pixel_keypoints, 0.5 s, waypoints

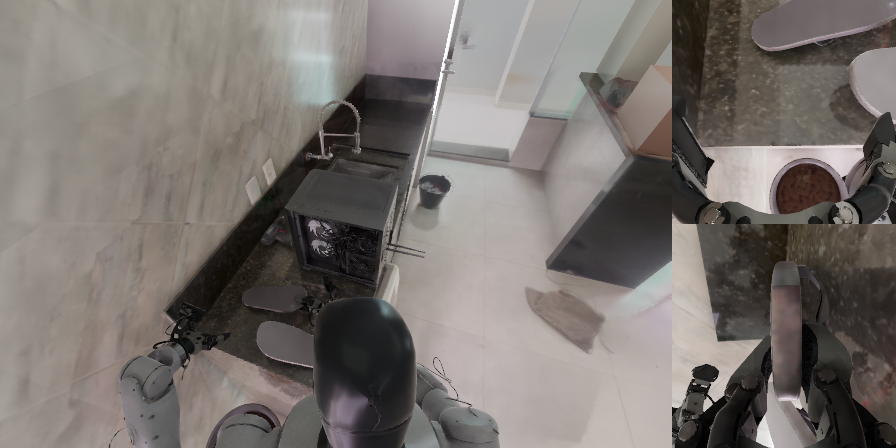R -152 305 1147, -84 -19 50, 27 67 70, 17. L -409 341 952, 28 -18 94, 94 26 -23, 121. Camera 1103, -4 -70 -71

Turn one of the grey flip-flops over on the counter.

R487625491461608497463612487
